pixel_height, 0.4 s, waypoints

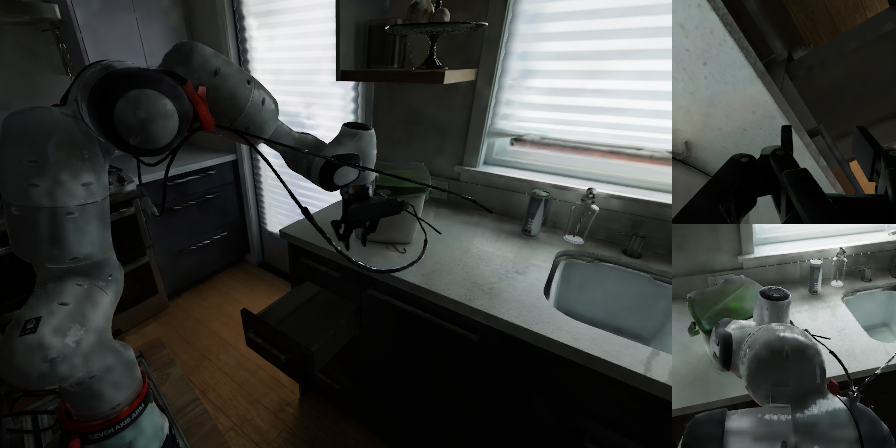R 52 463 818, 1 98 17, -94 7 -35, 48. Camera 548, 0 44 90, 100 1 0

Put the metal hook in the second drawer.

R403237070535503521501
